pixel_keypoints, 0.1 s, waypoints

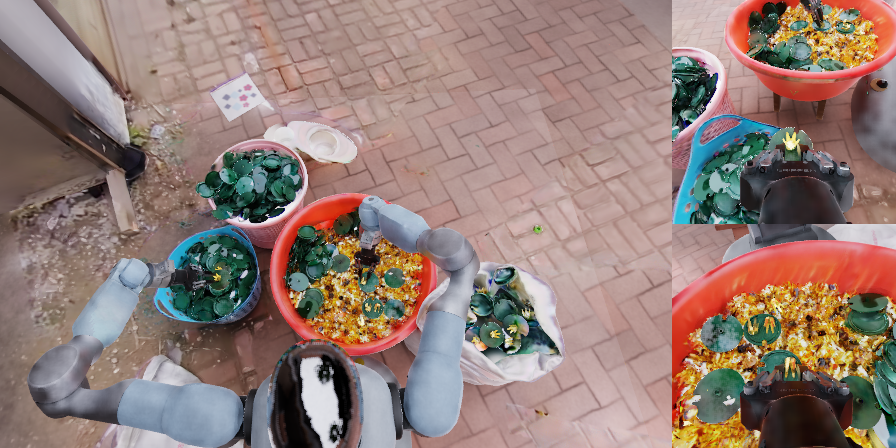R 102 204 1385, -7 82 57, -96 -21 20, 22. L -423 191 1330, 58 15 80, 25 90 -35, 20. Camera 1774, -1 -40 -92

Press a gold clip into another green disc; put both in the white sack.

R531545500530584502525582499 L341593546371591551369585545
